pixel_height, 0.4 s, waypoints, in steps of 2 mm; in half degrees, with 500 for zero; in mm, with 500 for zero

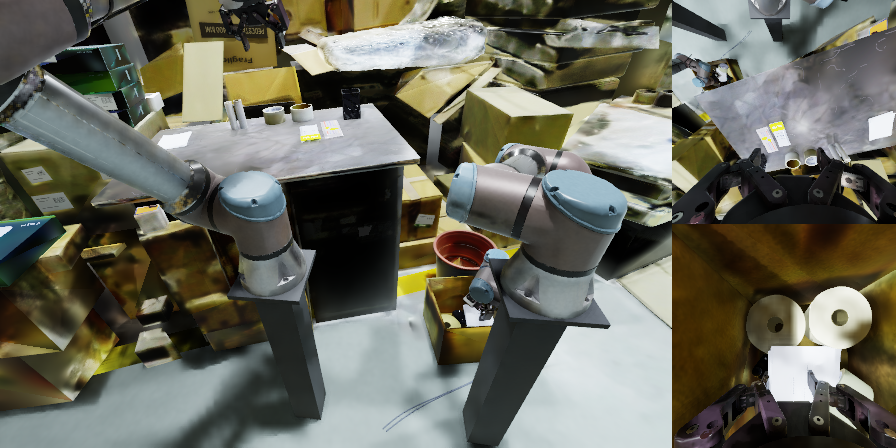R 494 1055 796, 0 100 4, -3 4 -100, 61. L -184 79 885, 8 89 46, -98 0 17, 88. Camera 1159, -5 58 81, 100 8 0

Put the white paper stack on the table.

R480309060500500499468
